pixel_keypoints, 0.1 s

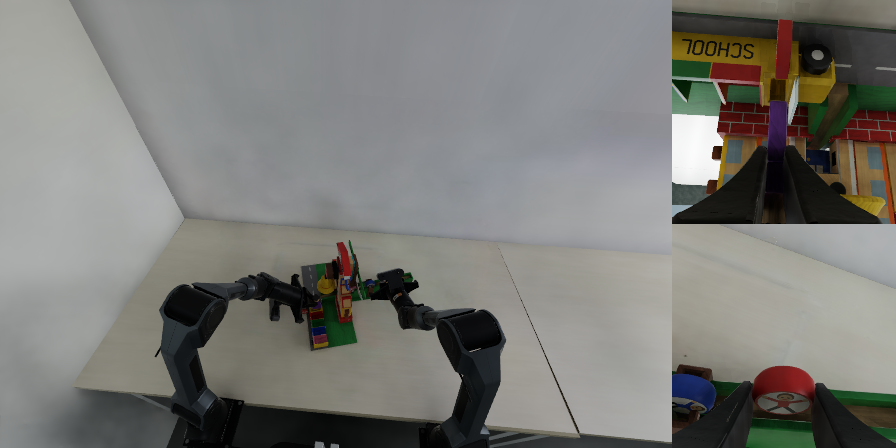R 183 199 949, -11 -25 96, 97 -25 4, 33. L -76 262 893, 68 41 61, -18 -71 68, 9. Camera 906, 3 -69 -72

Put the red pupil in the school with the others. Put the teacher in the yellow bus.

R561610505548583504553582502 L449603500477613496478621504
